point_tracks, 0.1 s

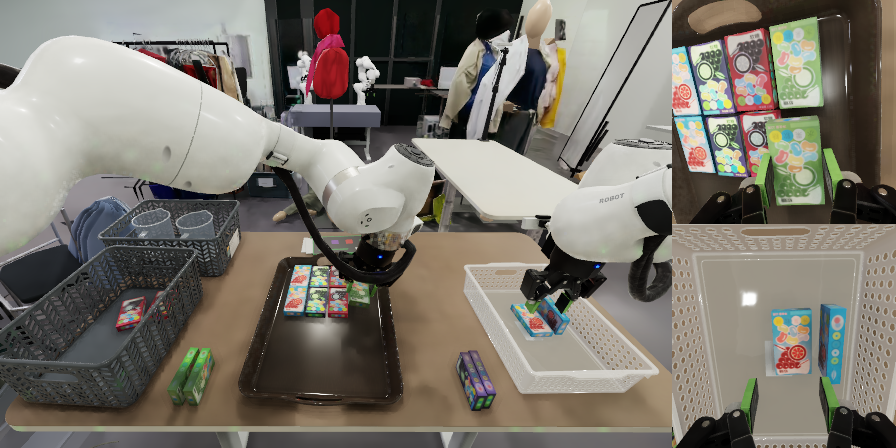R 430 170 613, -1 82 58, 100 -1 2, 58. L 54 146 684, -19 74 64, 98 20 6, 45. Camera 532, 0 -86 -51
0: (572.6, 263.4, 0.544)
1: (526.7, 306.9, 0.612)
2: (564.2, 306.2, 0.614)
10: (374.1, 252.1, 0.607)
11: (373.5, 290.6, 0.686)
12: (346.0, 285.4, 0.682)

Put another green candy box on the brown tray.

0: (572.6, 263.5, 0.544)
1: (526.7, 307.0, 0.612)
2: (564.1, 306.3, 0.614)
10: (376.9, 251.4, 0.607)
11: (375.0, 289.9, 0.686)
12: (347.6, 284.4, 0.681)
